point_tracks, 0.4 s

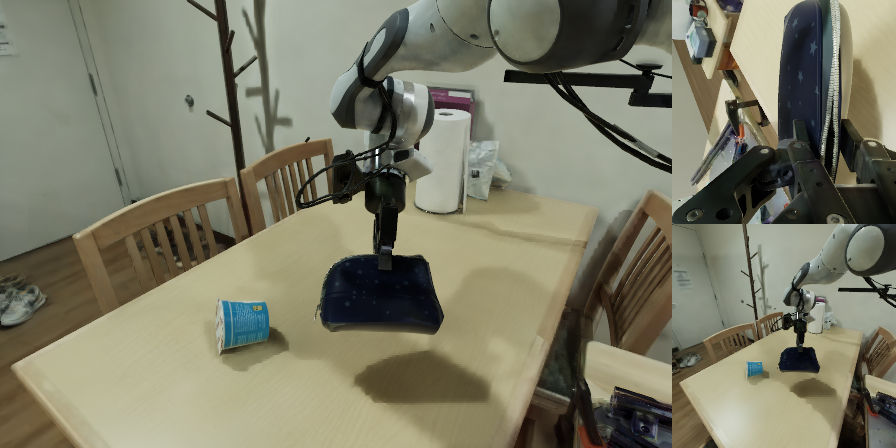R 80 73 685, -7 90 -43, -3 43 90, 28. Camera 538, -2 -89 -46
0: (384.9, 205.0, 0.737)
1: (385.4, 262.3, 0.664)
2: (381.5, 271.9, 0.707)

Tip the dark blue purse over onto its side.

0: (382.3, 241.4, 0.724)
1: (379.3, 298.9, 0.642)
2: (379.0, 304.8, 0.658)
